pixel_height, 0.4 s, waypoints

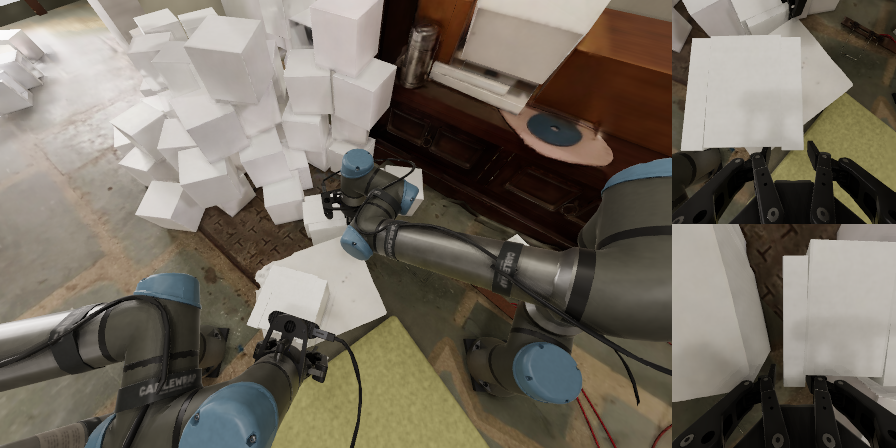R 31 713 375, -5 100 -1, -17 0 99, 46. L -88 573 -4, 7 97 25, 96 0 -28, 59. Camera 829, -2 88 47, 100 2 0

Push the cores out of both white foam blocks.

R339227115500500500495 L307331253500500500501
